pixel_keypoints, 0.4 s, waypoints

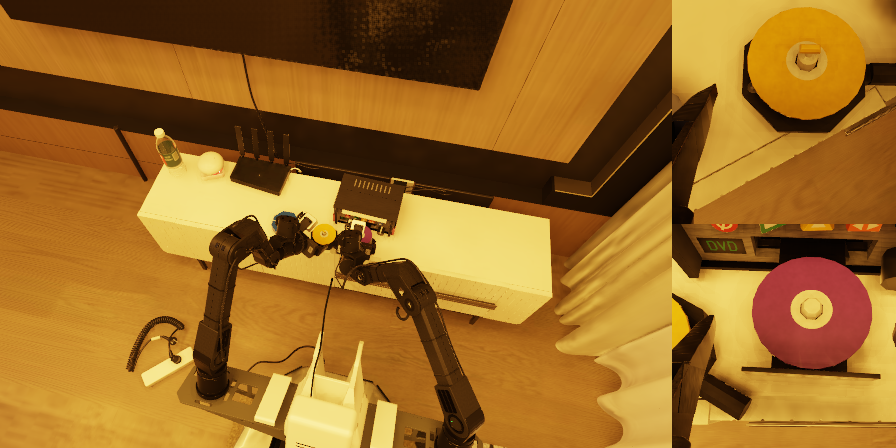R 70 48 1431, 17 -41 90, 97 21 -9, 95. L -70 43 1429, 52 -19 83, 74 58 -34, 96. Camera 1320, 1 -51 -86

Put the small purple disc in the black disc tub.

R518542530508513529539522528 L457532500491534501467505499
